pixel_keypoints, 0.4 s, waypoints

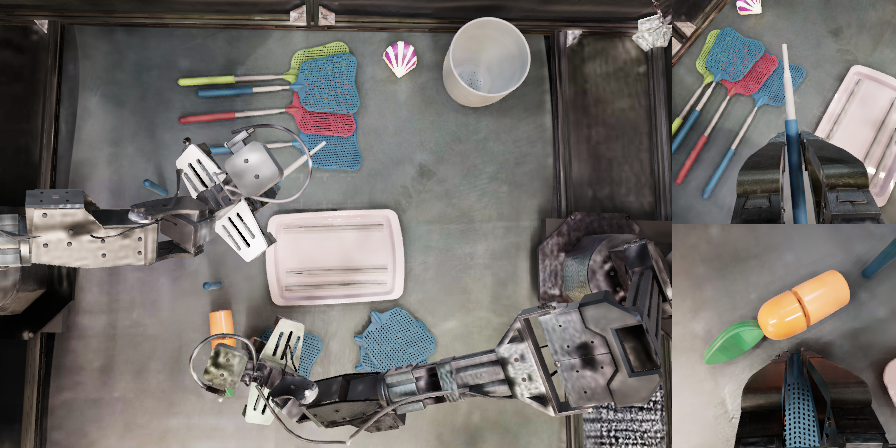R -137 199 819, -53 -11 84, 34 -94 9, 8. L -91 -55 701, 49 -30 81, 58 81 -5, 11. Camera 854, 4 -10 -99

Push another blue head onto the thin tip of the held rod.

R458699422418674431422655431 L337452466412436469405416468
